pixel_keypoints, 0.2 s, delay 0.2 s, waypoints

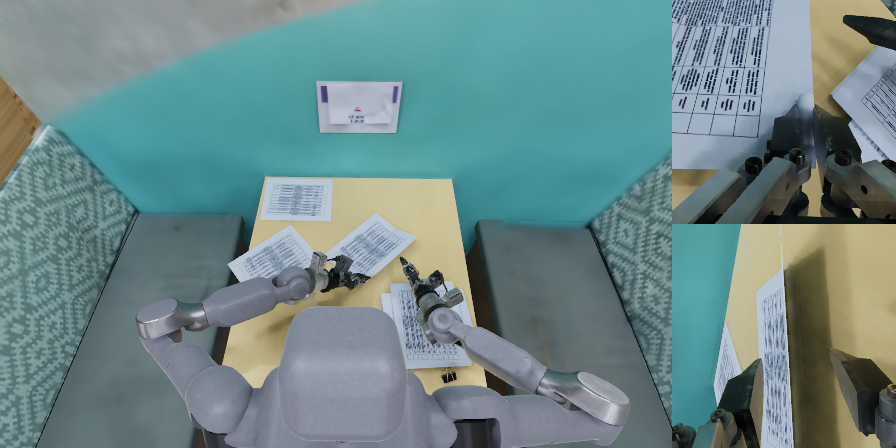R 230 135 1260, -23 -49 84, 42 73 54, 45. L 105 178 1246, 76 3 65, 61 31 -73, 9. Camera 1198, -2 -56 -83

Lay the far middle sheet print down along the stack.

R579590507562545503567568508 L504583501533582504529577498
